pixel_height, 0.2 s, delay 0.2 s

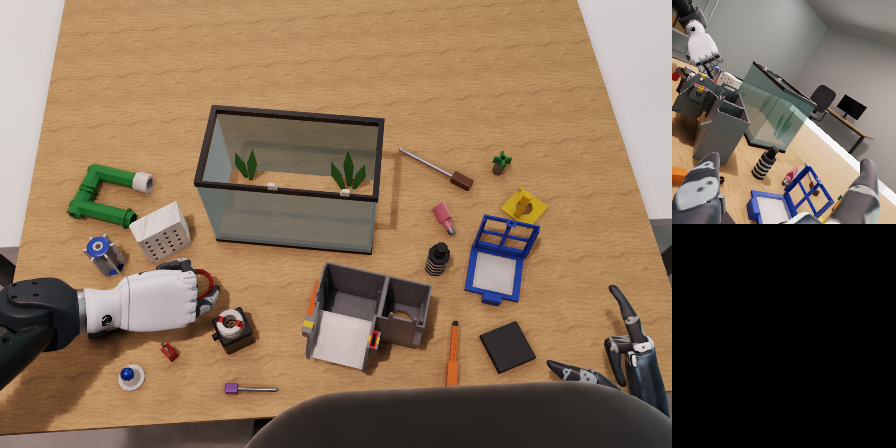R 286 716 228, -81 -4 58, 51 -53 68, 97, tips 12 67 176, 13 173 175, -3 97 122, -22 100 124, -41 101 123. L -196 822 326, 24 66 72, 95 -1 -31, 47, tips -10 89 176, -11 150 186, 4 98 123, 23 100 124, 41 103 123. Camera 886, 0 89 45, 100 0 0

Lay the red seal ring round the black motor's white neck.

L212295110499519499453
